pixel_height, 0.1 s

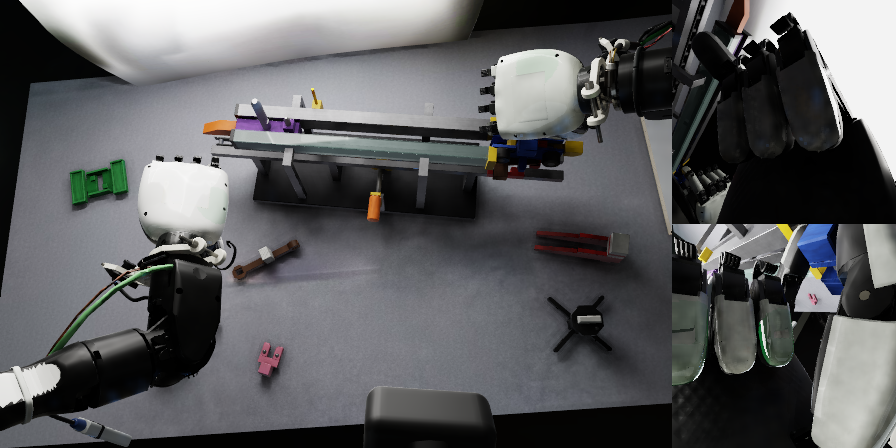R 169 683 328, -3 94 -35, 99 -2 -14, 20, tips 48 96 68, 50 50 73, 23 76 8, 36 74 -7, 49 74 -22. L -237 674 221, 24 93 29, -4 -29 96, 30, tips 27 -107 64, 26 -52 67, 13 -81 2, 28 -79 -10, 44 -78 -23. Camera 852, -10 95 29, 99 11 0

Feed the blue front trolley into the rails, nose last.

R522126170500500500480t500500500i500500500m500500500 L207215179500500500505t500501500i500499500r500500500
